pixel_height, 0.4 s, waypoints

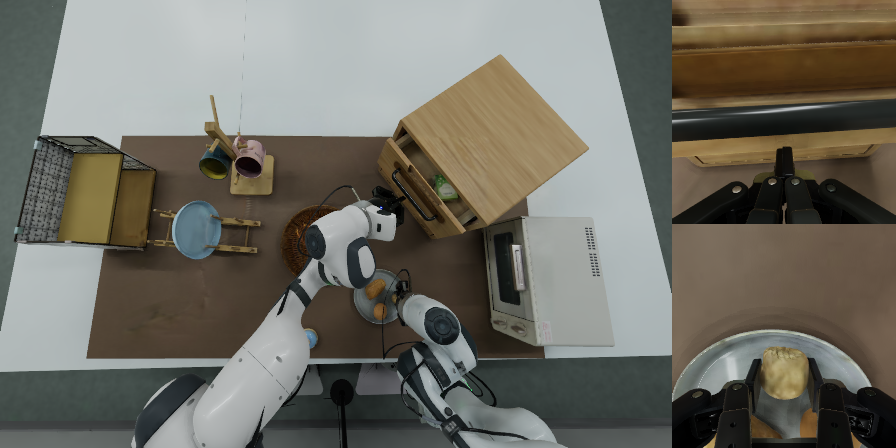R 218 837 -125, 0 100 0, 2 0 -100, 38. L 197 672 185, 70 58 43, 52 0 -85, 0. Camera 868, 1 99 16, 100 -1 0

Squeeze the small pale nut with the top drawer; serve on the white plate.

R395299022499501500462 L401200196500501500499
